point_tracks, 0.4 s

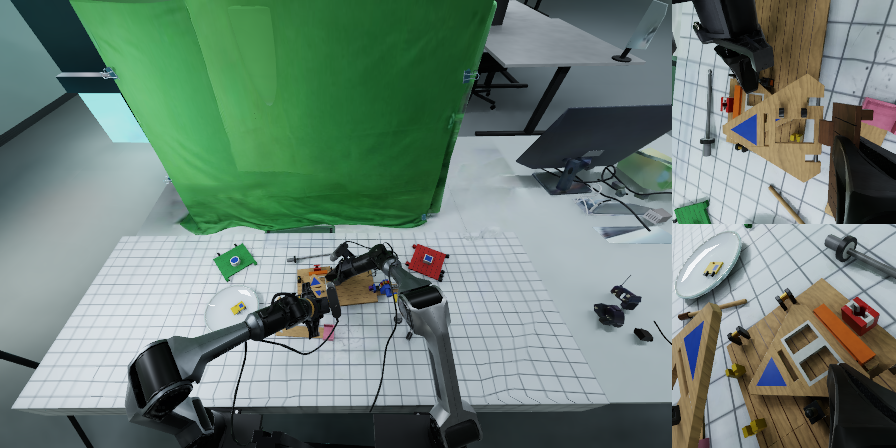R -24 189 980, -76 40 52, 37 -40 84, 0. L -53 254 818, 21 27 94, 21 93 -31, 4. Camera 899, -1 -65 -76
0: (355.9, 266.1, 0.918)
1: (328.2, 278.3, 0.972)
2: (330.3, 275.1, 0.989)
10: (305.6, 310.0, 0.705)
11: (319.0, 313.2, 0.814)
12: (317.5, 304.9, 0.822)

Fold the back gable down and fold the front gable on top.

10: (305.0, 304.7, 0.736)
11: (318.2, 306.5, 0.847)
12: (317.6, 299.9, 0.852)
